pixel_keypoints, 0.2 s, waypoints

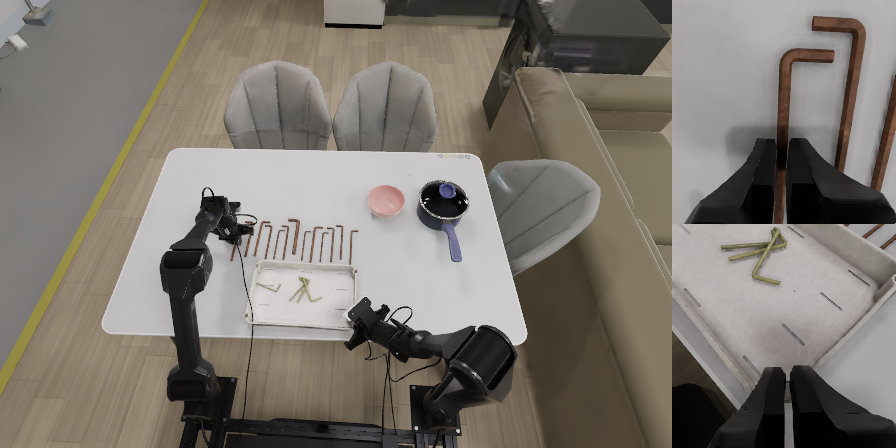R 50 271 1013, -48 -1 88, 72 -58 39, 2. L -338 57 1206, 1 49 87, 100 5 -4, 6. Camera 1045, 0 -56 -83

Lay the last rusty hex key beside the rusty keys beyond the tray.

R542660501514649499521638502 L390500501406526501394525502
